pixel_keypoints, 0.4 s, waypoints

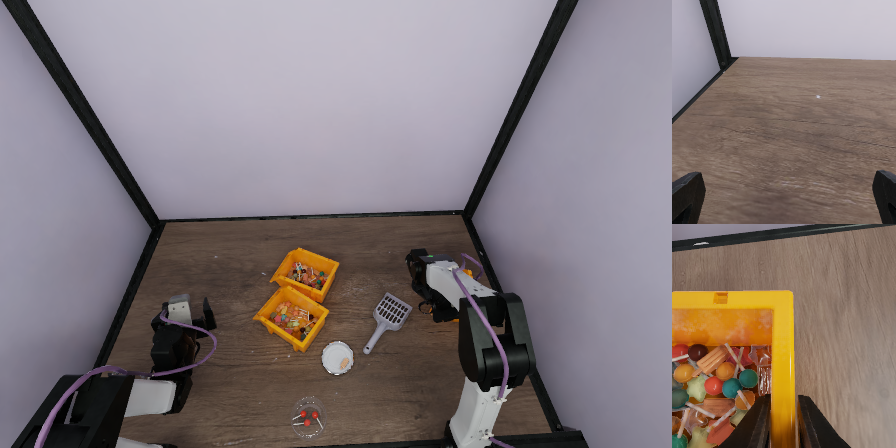R 332 244 867, 64 53 56, -7 76 -64, 13. L -394 217 838, -26 -55 79, 96 -15 22, 87. Camera 873, 1 -66 -75

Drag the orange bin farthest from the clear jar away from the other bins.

R603611486622625494625658469 L347679500375615501329628498
